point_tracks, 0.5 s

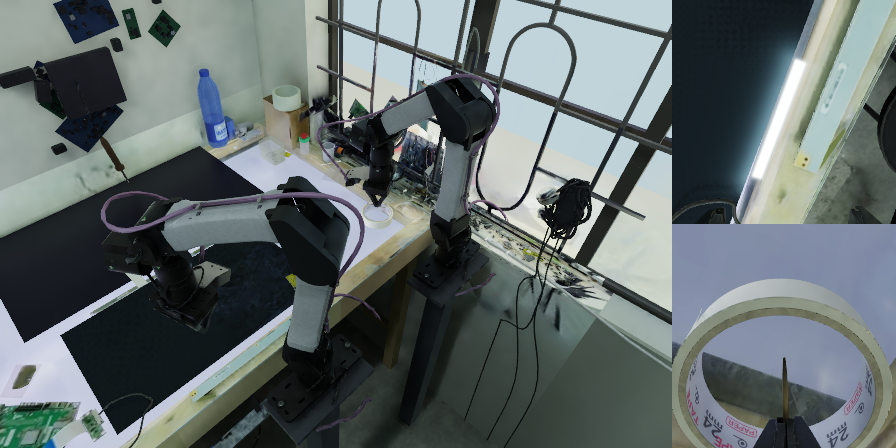R 115 -60 1229, -1 73 68, 34 -64 69, 0. L -265 185 822, 0 73 68, 90 29 -32, 39. Camera 856, 0 -73 -69
0: (380.4, 167.3, 1.147)
1: (376.1, 204.8, 1.222)
2: (378.2, 200.3, 1.236)
10: (178.3, 281.5, 0.740)
11: (206.9, 328.9, 0.812)
12: (181.6, 317.5, 0.831)

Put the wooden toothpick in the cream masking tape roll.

0: (380.9, 174.2, 1.157)
1: (376.6, 210.9, 1.232)
2: (378.6, 206.5, 1.246)
10: (178.4, 281.5, 0.740)
11: (207.1, 328.9, 0.812)
12: (181.7, 317.5, 0.831)
